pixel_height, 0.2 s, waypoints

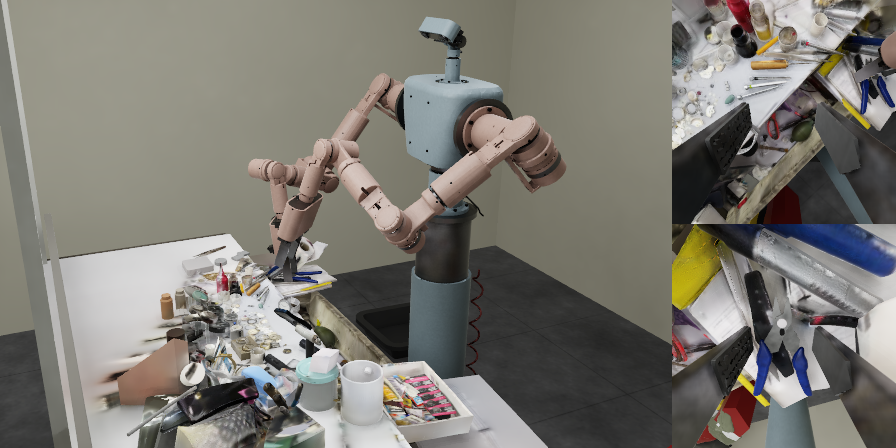R -139 873 1950, 11 99 -3, 16 1 99, 58. L -136 725 1722, -32 94 12, 37 0 93, 61. Camera 908, 0 34 94, 100 0 0

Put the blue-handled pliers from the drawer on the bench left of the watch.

R291273035500500500501 L300253186500501501521
